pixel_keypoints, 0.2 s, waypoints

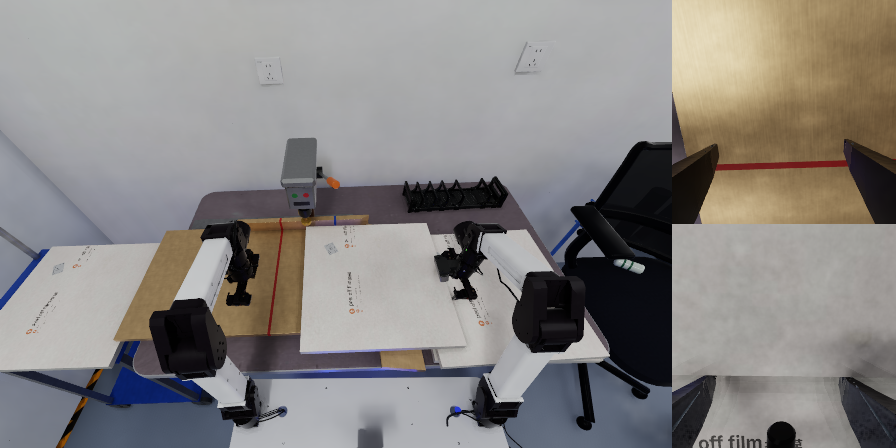R 353 191 873, -10 68 73, -3 -73 68, 84. L -250 189 818, 1 68 74, -2 -74 67, 87. Camera 863, -3 -67 -75

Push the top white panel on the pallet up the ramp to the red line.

R614558501602615498592568504 L415565497426575501420628492
